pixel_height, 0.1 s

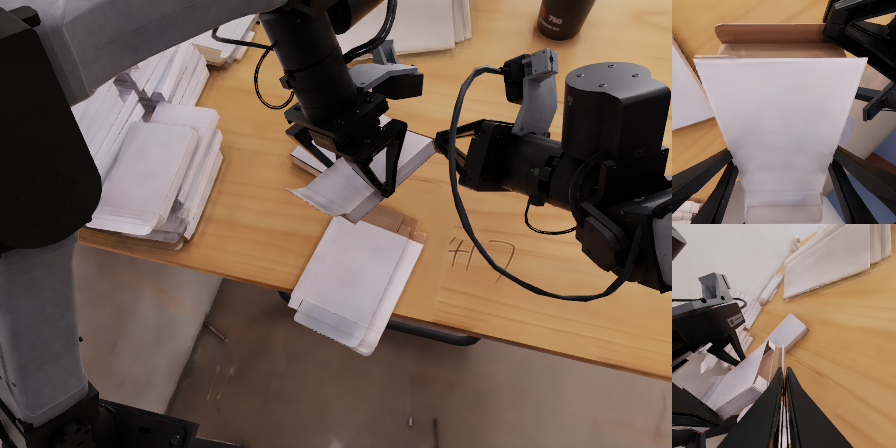R 82 442 332, -63 41 66, 73 60 32, 5. L -18 445 297, 27 90 -33, 62 -43 -66, 87. Camera 558, -9 88 46, 100 10 0

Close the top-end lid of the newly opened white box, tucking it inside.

R449139116500501500499 L360172114500500500497
